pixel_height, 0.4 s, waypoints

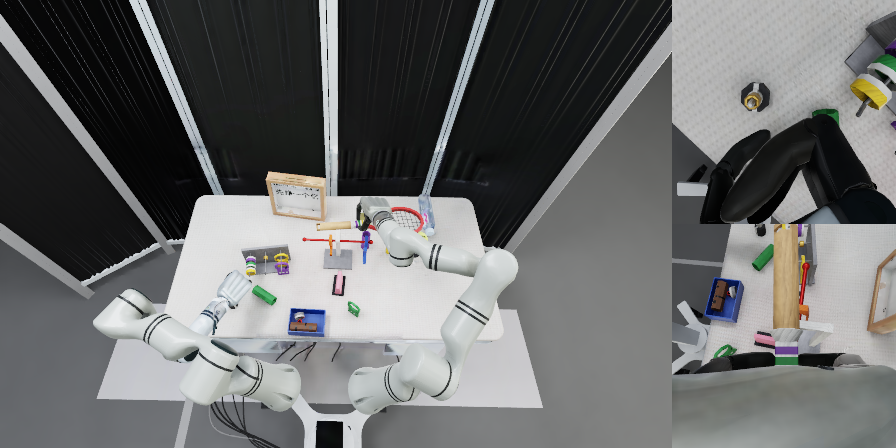R 67 939 639, -58 81 -8, -10 3 99, 19, tips -15 99 105, -32 118 133, -29 87 77, -41 86 60, -60 81 54. L -343 1155 512, -9 98 16, 66 -6 75, 24, tips 16 95 110, 41 115 137, 36 84 80, 49 85 63, 64 81 53. Camera 1255, 0 83 56, 100 1 0

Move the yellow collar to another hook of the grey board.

R359225316500500500481t500500500i500500500 L244288094509540540506t500500500i500499500l500500500
